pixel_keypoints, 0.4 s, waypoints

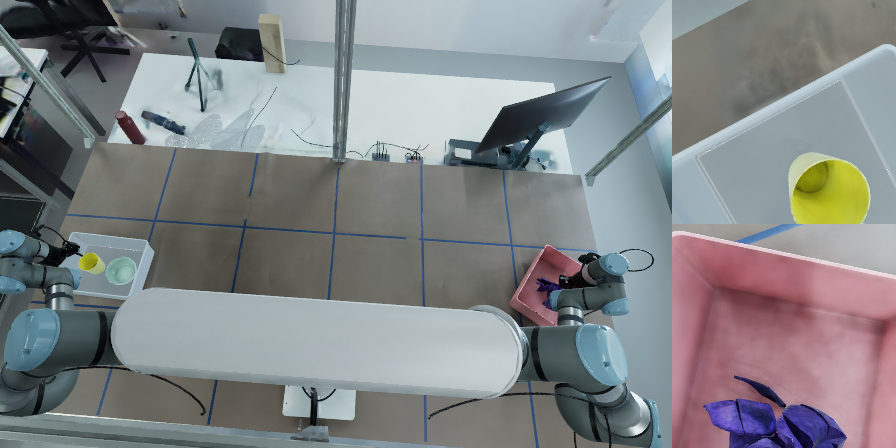R 902 261 1581, -2 42 91, 90 40 -17, 12. L -1018 156 1555, 5 34 94, 56 -79 25, 87. Camera 1637, 2 -43 -90

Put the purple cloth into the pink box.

R740589520721601518726604519 L216548500248545499229575501
